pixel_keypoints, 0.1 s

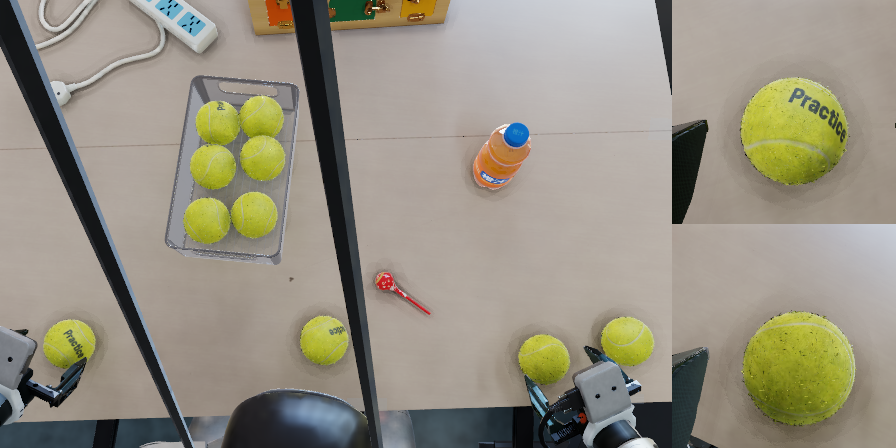R 283 182 831, -31 -57 77, 92 -39 8, 82. L -359 159 832, 25 -42 87, 91 40 -7, 82. Camera 932, 0 -26 -97

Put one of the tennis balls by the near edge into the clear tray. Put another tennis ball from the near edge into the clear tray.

R782830502685740502759689503 L152781504255713503181662503
